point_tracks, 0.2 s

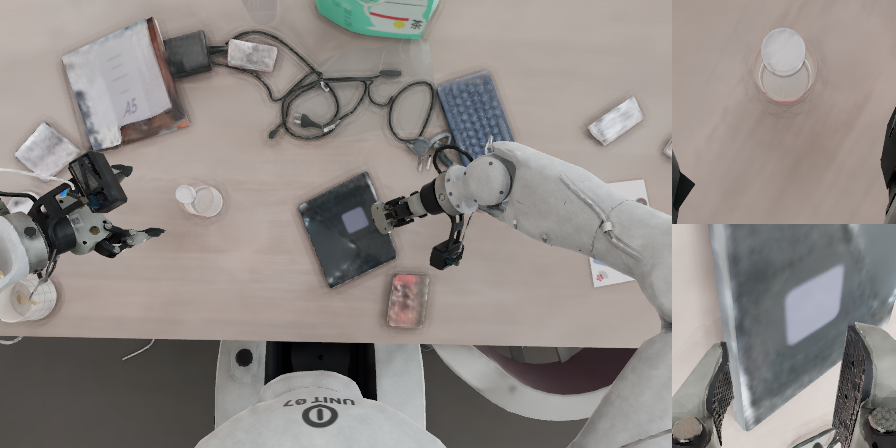R 94 -13 905, -62 26 74, -69 27 -67, 46. L -283 -30 693, 58 -33 74, 50 87 -1, 84. Camera 951, 3 -3 -100
0: (434.3, 198.4, 0.817)
1: (395.9, 212.7, 0.928)
2: (374.5, 221.5, 0.883)
10: (58.2, 231.7, 0.604)
11: (159.6, 234.2, 0.692)
12: (124.1, 172.6, 0.693)

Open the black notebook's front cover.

0: (428.0, 198.7, 0.835)
1: (391.0, 212.8, 0.945)
2: (370.0, 221.2, 0.901)
10: (58.2, 231.7, 0.604)
11: (159.8, 234.5, 0.692)
12: (123.9, 172.2, 0.693)
